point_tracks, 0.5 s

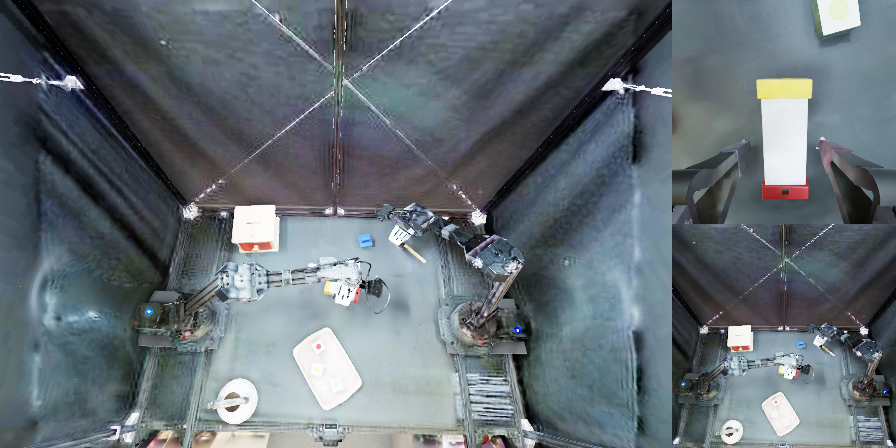R 257 63 1200, 3 48 87, -67 66 -34, 53. L 23 225 1097, -9 42 90, 27 -86 43, 61. Camera 1144, 2 -44 -90
0: (408.2, 225.5, 1.095)
1: (408.5, 234.0, 1.213)
2: (397.2, 247.0, 1.188)
10: (346.7, 279.3, 0.988)
11: (345.6, 277.4, 1.114)
12: (339.5, 299.3, 1.079)

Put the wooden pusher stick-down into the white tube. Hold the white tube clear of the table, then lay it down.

0: (407.4, 227.6, 1.109)
1: (407.9, 235.9, 1.227)
2: (396.7, 248.9, 1.201)
10: (345.9, 281.1, 1.016)
11: (343.9, 279.1, 1.141)
12: (337.9, 300.3, 1.106)
